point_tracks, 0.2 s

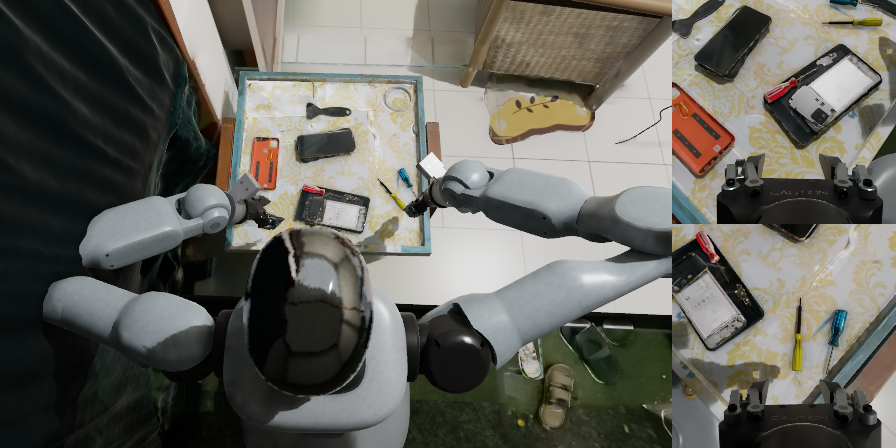R 204 -53 1247, -19 9 98, 74 -64 21, 58. L -158 -35 1240, 36 -1 93, 63 74 -24, 61. Camera 1278, 1 -30 -95
0: (431.7, 197.1, 1.130)
1: (403.2, 213.3, 1.239)
2: (424.3, 194.6, 1.255)
10: (251.2, 209.9, 1.128)
11: (285.0, 222.4, 1.230)
12: (266.4, 199.3, 1.250)

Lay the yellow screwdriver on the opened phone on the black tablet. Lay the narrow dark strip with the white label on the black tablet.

0: (429.1, 194.1, 1.143)
1: (403.0, 210.7, 1.252)
2: (421.9, 193.5, 1.267)
10: (239.8, 194.6, 1.150)
11: (263.1, 216.7, 1.257)
12: (249.2, 194.5, 1.276)
